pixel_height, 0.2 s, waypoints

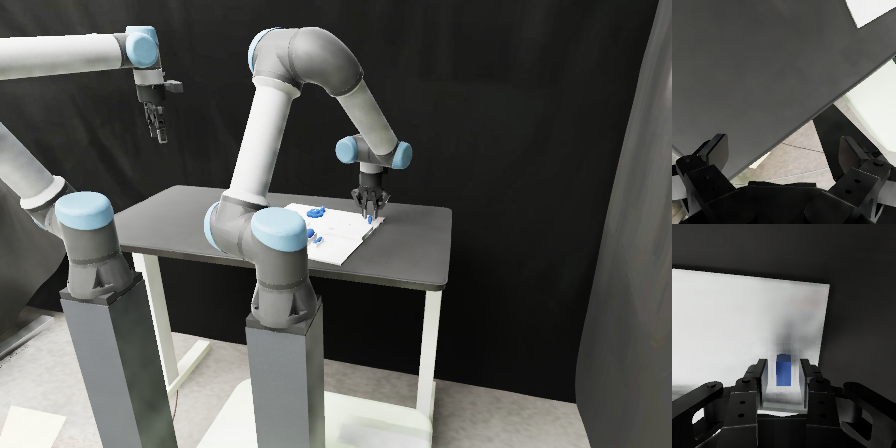R 114 544 1397, 0 100 0, 94 0 -33, 25. L -531 258 1304, -1 100 3, 56 3 -83, 85. Camera 585, 0 38 92, 100 1 0

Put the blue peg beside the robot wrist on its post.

R370214041500500500475
